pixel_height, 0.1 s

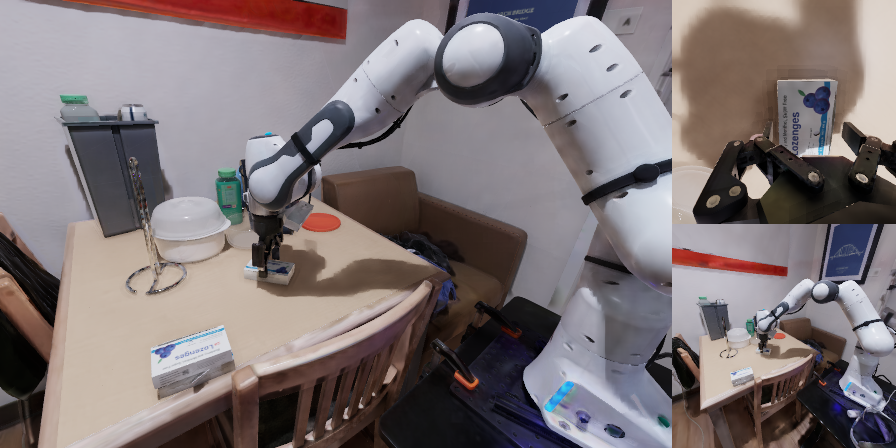R -151 456 689, 2 100 -1, -17 -1 -98, 87. Camera 481, 2 42 91, 100 -6 0

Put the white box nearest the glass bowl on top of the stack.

R270270019502499502501
